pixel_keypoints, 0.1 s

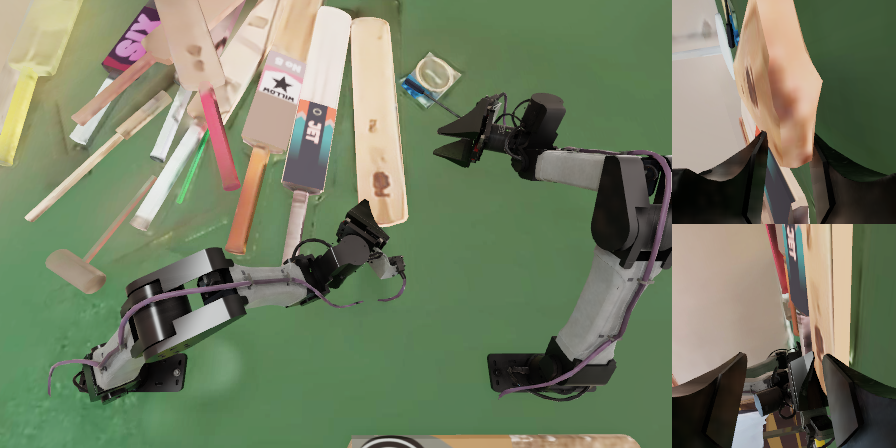R 235 -185 742, -93 -26 25, 11 47 88, 63. L 63 -31 759, 56 -59 58, -21 58 79, 32. Camera 731, 0 -33 -95

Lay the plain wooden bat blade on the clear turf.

R662394501609359506602394498 L500555404534496376535488405
